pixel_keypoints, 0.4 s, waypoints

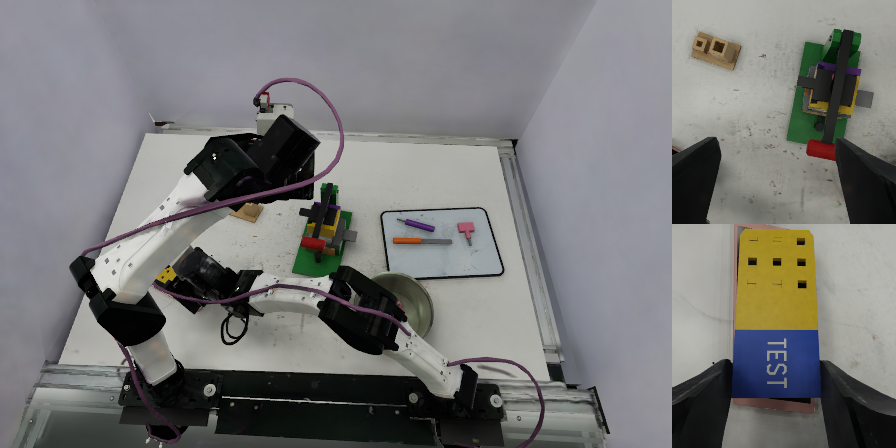R -335 143 944, -75 -8 66, 49 -74 46, 55. L -107 -80 769, -2 -30 95, 100 4 4, 78. Camera 935, 1 -54 -84

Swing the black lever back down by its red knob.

R383606505354605523363587503 L436459500469439500421436500
